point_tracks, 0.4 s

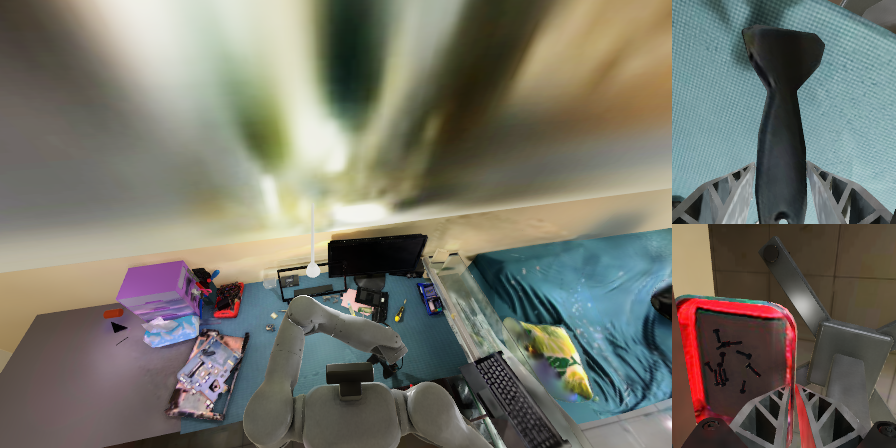R 295 745 1059, -20 45 87, 18 89 -42, 3. L 178 542 1066, 1 55 83, -83 47 -30, 31. Camera 1248, 1 -67 -74
0: (421.5, 409.5, 0.954)
1: (406.5, 401.0, 1.064)
2: (408.1, 407.4, 1.054)
10: (383.0, 350.1, 0.965)
11: (374.0, 357.9, 1.058)
12: (383.6, 350.3, 1.073)

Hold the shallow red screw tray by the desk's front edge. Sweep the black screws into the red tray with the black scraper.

0: (421.5, 409.4, 0.954)
1: (406.6, 401.3, 1.063)
2: (408.0, 407.0, 1.055)
10: (380.3, 348.8, 0.969)
11: (374.7, 354.8, 1.065)
12: (378.3, 351.7, 1.071)
